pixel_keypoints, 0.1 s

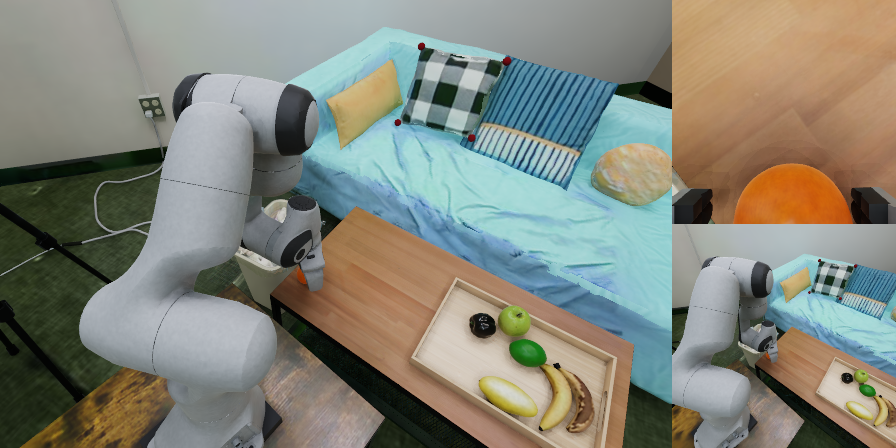R -86 144 1077, -2 69 72, 32 69 -65, 78. Camera 901, 2 -70 -72

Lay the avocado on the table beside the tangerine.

R470527488467550486476584491
